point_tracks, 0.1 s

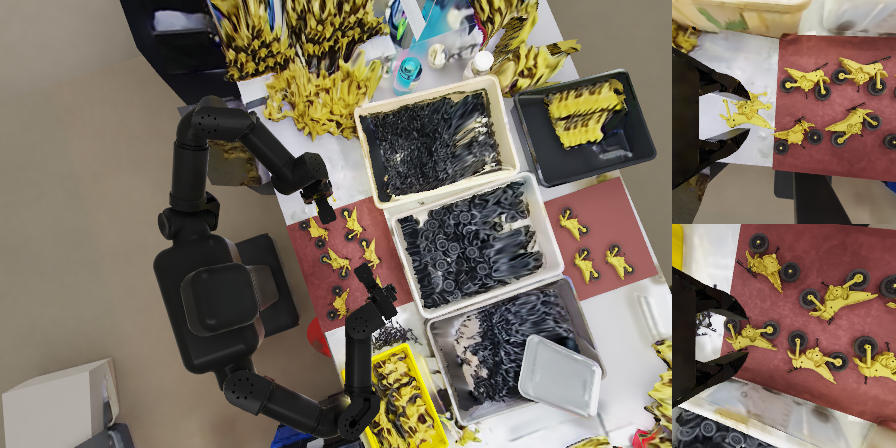R 151 241 1454, 6 7 100, 84 -55 -2, 57. L -60 -91 1447, 2 15 99, -93 37 -4, 50. Camera 1511, 0 -9 -100
0: (381.8, 298.2, 1.335)
1: (370.7, 300.6, 1.455)
2: (389.7, 288.3, 1.454)
10: (315.9, 189.0, 1.328)
11: (308.6, 200.8, 1.446)
12: (327.9, 193.4, 1.448)

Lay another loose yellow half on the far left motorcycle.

0: (381.8, 301.4, 1.305)
1: (370.7, 303.4, 1.425)
2: (390.4, 290.7, 1.423)
10: (315.0, 197.4, 1.326)
11: (309.1, 205.2, 1.445)
12: (326.2, 203.2, 1.444)
